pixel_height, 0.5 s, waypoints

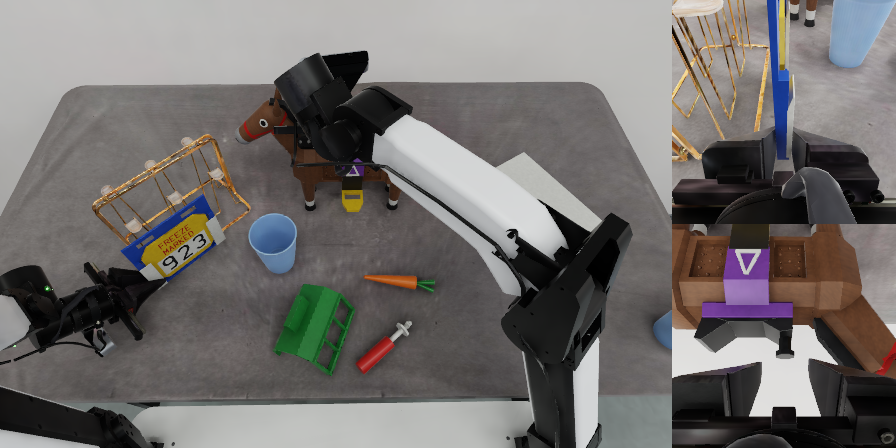R -3 454 462, -2 65 76, -100 0 -2, 40. L -318 647 278, 61 50 62, 71 0 -70, 12. Camera 695, 0 85 52, 100 0 0

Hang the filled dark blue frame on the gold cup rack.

R334126239500500500501 L153274049500500500488
